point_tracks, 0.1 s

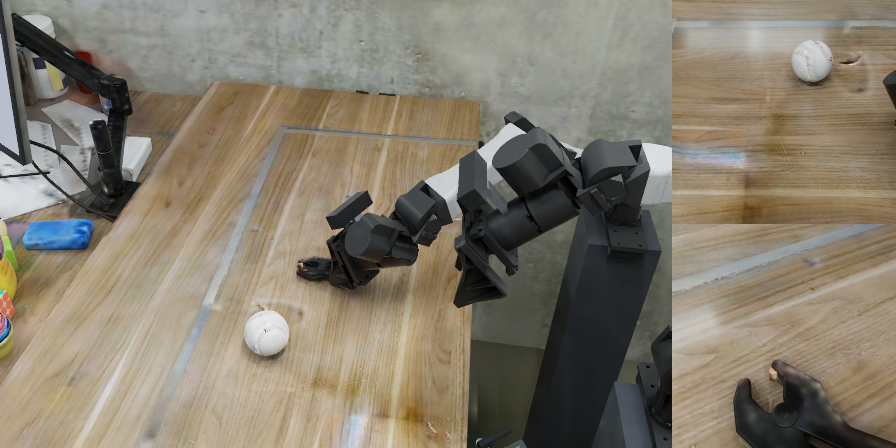R 4 101 1343, -68 12 73, 60 -48 64, 20. L 176 81 1007, -73 46 50, 16 -59 79, 74. Camera 903, 0 -80 -60
0: (385.8, 274.6, 1.256)
1: (331.8, 284.7, 1.330)
2: (344.8, 273.3, 1.356)
10: (539.2, 243.2, 0.947)
11: (464.1, 260.9, 1.044)
12: (462.6, 305.7, 0.970)

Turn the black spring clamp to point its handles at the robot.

0: (386.6, 272.4, 1.250)
1: (326.9, 285.3, 1.315)
2: (349.4, 266.6, 1.359)
10: (539.1, 243.1, 0.947)
11: (464.1, 260.9, 1.044)
12: (462.6, 305.7, 0.970)
